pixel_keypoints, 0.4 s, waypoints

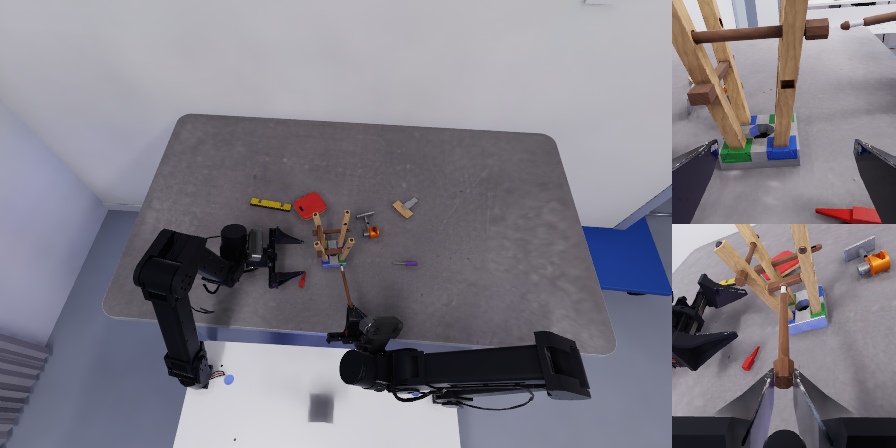R 38 205 855, -31 -55 78, 90 9 42, 12. L -99 92 997, 98 1 18, 7 89 -45, 87. Camera 973, 0 -50 -86

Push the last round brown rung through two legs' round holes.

R534682519516617516523617509 L430542522474569517472513524
